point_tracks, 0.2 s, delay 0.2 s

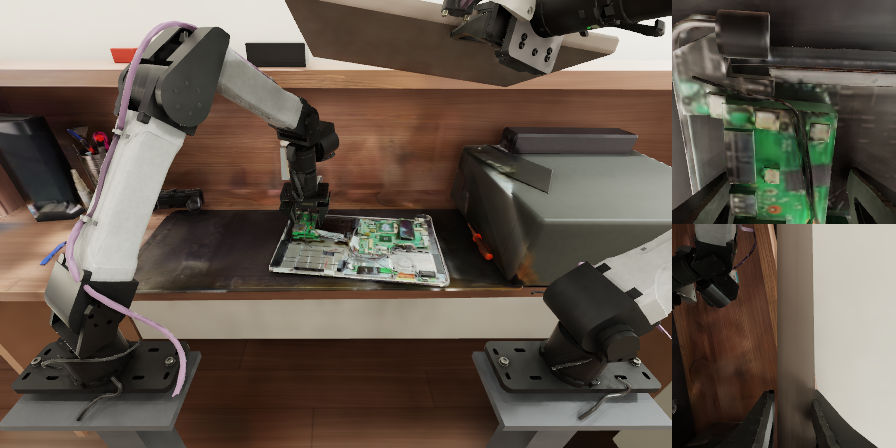R 137 -213 326, -45 -32 84, 18 -95 -27, 17. L -67 -6 736, 2 78 62, 100 2 -6, 56. Camera 417, 0 -84 -54
0: (597.2, -14.3, 0.226)
1: (461.1, 41.5, 0.331)
2: (471.4, 2.3, 0.321)
10: (303.4, 177.3, 0.661)
11: (323.7, 221.8, 0.734)
12: (292.0, 221.2, 0.739)

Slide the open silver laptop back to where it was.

0: (597.4, -14.4, 0.226)
1: (463.5, 32.7, 0.329)
2: (469.1, 11.4, 0.324)
10: (292.4, 163.4, 0.650)
11: (312.7, 206.9, 0.731)
12: (285.5, 206.8, 0.735)
